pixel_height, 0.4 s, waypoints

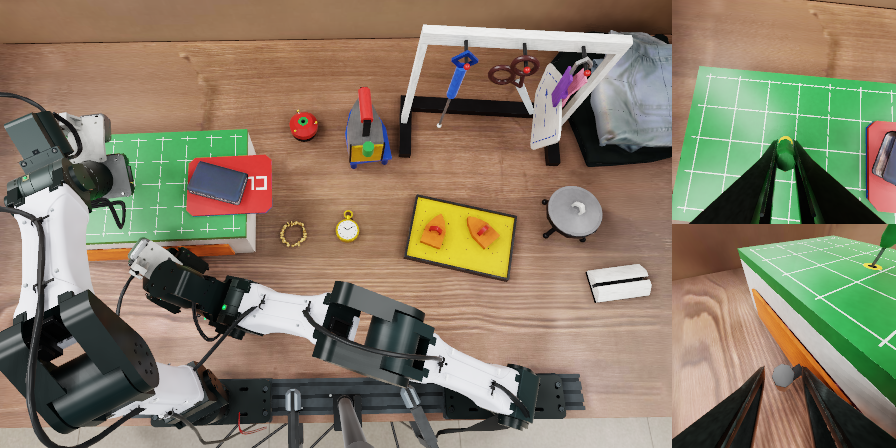R -332 846 203, -76 49 43, 50 0 87, 37. L -378 749 343, -7 85 52, 99 0 14, 16. Camera 903, 0 95 32, 100 0 0

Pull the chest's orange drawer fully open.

R154266057500500500463 L119176145500501500484
